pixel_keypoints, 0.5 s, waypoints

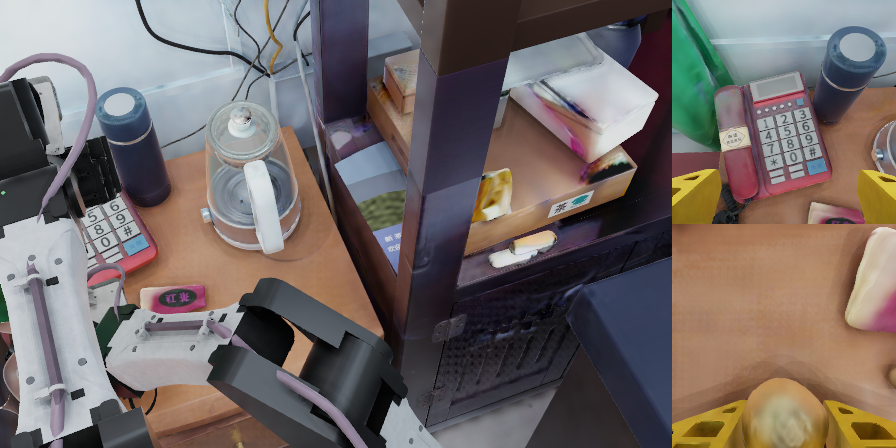R -262 170 969, -17 11 98, 92 -33 19, 34. L -298 -56 827, -23 -20 95, 95 -26 18, 69. Camera 916, 0 -55 -83

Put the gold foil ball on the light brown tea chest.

R279712498270712499309691498 L208448500266405501178438500
